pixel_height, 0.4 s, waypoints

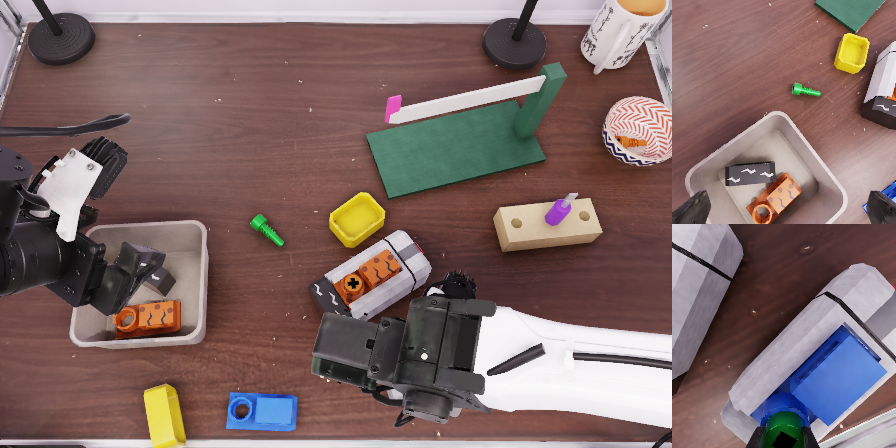R 102 634 122, 13 96 24, 89 0 -46, 21. L -224 514 227, 39 77 50, 83 -7 -55, 94. Camera 723, 0 90 43, 100 0 0

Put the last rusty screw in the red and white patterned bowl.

R421360088501500500511 L121238208500500500501
